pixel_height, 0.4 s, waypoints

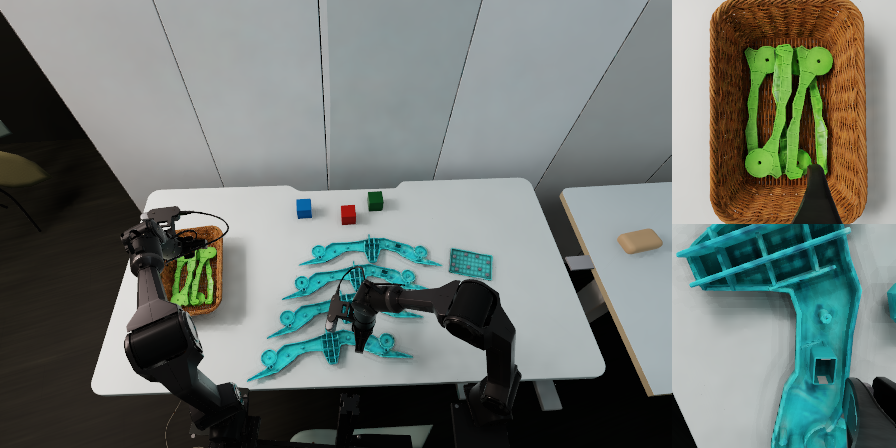R 55 1040 348, -1 100 1, 19 -1 98, 9. L -413 855 490, -6 93 35, 99 1 15, 45. Camera 1095, -1 83 56, 100 2 0

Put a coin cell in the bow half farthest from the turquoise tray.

R362332044498499498491 L182252240500501500501
